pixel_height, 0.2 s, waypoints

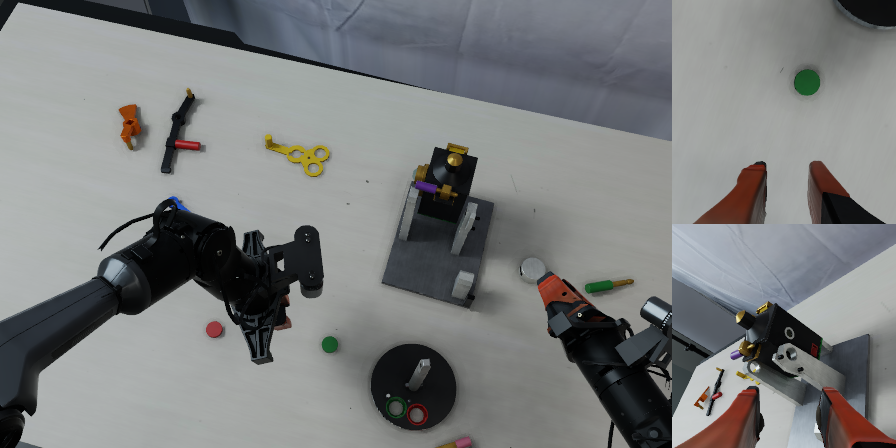R 259 713 251, -32 26 91, 66 75 1, 32. L -71 798 249, 30 95 -3, 11 -6 -99, 22. Camera 895, 0 91 42, 100 0 0

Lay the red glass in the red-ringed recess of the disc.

R558289181500500500501 L267321090506524511501
